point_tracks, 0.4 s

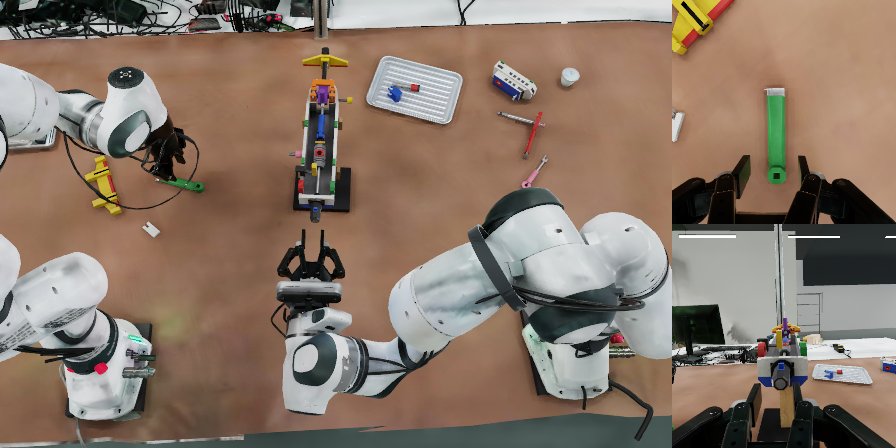R -48 26 1079, 2 -90 44, 100 2 1, 35. L -414 -142 1333, 0 43 91, 28 -87 41, 51. Camera 1221, 0 -43 -90
0: (310.9, 290.8, 1.027)
1: (299.9, 235.9, 1.079)
2: (326.1, 236.5, 1.080)
10: (162.2, 143.1, 1.224)
11: (182.0, 158.1, 1.348)
12: (170.8, 180.8, 1.319)

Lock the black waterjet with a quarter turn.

0: (309.4, 289.0, 1.037)
1: (300.1, 234.0, 1.088)
2: (326.4, 235.1, 1.087)
10: (161.5, 142.9, 1.222)
11: (180.9, 158.0, 1.346)
12: (169.5, 180.8, 1.316)
